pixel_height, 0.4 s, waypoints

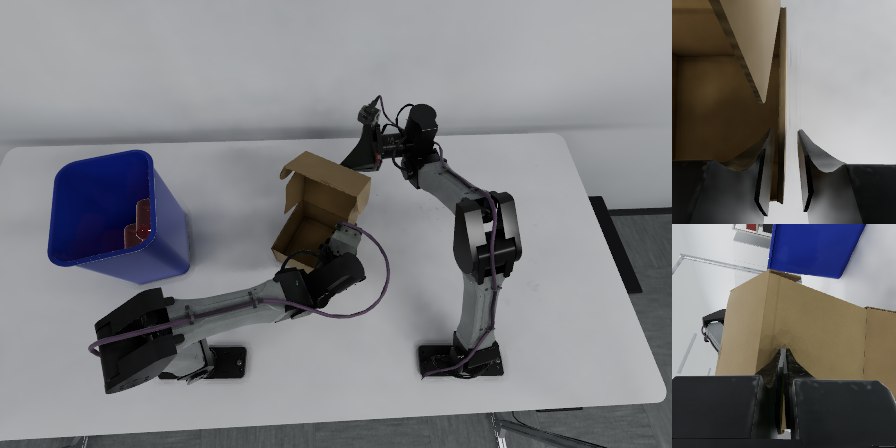R 30 635 432, -99 1 -12, -2 98 21, 0. L 23 775 243, 32 63 71, 91 1 -42, 22. Camera 864, 2 91 41, 100 -2 0

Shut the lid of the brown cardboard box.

R338174237495500495500 L320277143500502500501
